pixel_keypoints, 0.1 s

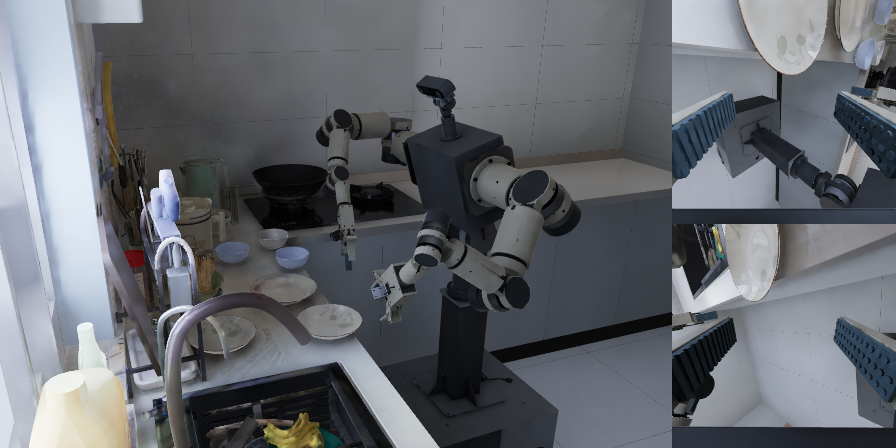R 44 124 1760, 9 91 -41, -9 42 90, 76. L 110 207 1530, -27 44 86, -27 -89 37, 75. Base. Camera 832, 0 -94 -34

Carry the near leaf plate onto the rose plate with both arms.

L559595500537593500548645500 B510502500
